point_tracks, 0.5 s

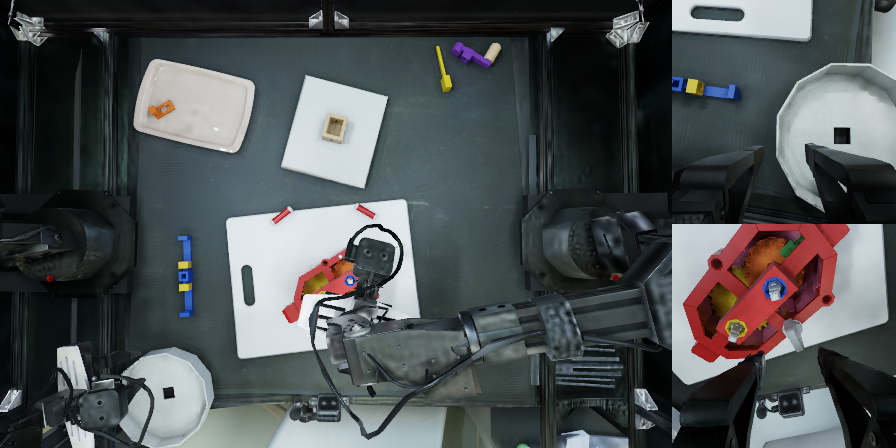R 26 138 557, 0 4 100, 97 23 -1, 41. L -346 249 607, 39 -3 92, 17 98 -4, 36. Camera 701, 1 -3 -100
0: (356.4, 330.9, 0.437)
1: (333.8, 306.7, 0.557)
2: (371.1, 315.5, 0.557)
10: (58.8, 403.0, 0.497)
11: (138.5, 384.1, 0.606)
12: (133.6, 351.9, 0.608)

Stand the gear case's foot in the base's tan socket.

0: (343.5, 319.8, 0.428)
1: (320.3, 292.3, 0.548)
2: (355.1, 317.2, 0.548)
10: (58.7, 403.1, 0.496)
11: (138.5, 384.5, 0.606)
12: (133.6, 351.8, 0.608)
